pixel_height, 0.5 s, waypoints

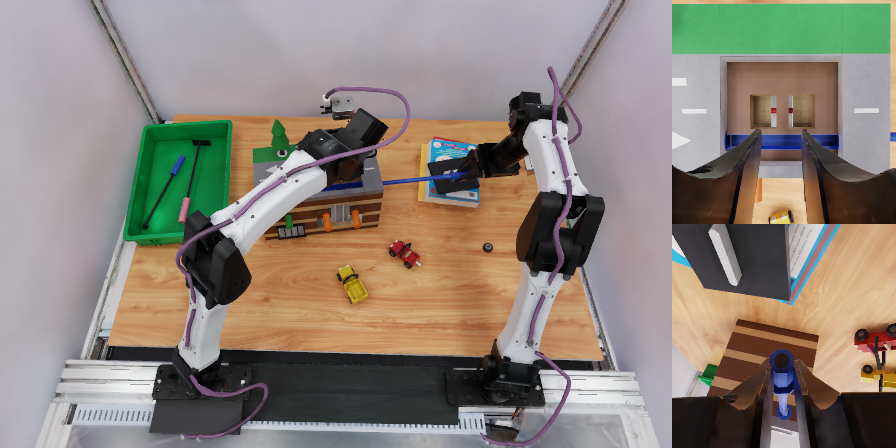R 303 813 615, -26 94 22, 13 26 -96, 16. L 2 737 584, -10 65 75, 99 0 13, 27. Camera 960, 0 86 51, 100 0 0

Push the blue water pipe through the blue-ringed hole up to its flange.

R468174150501500499484 L338165223501499500501
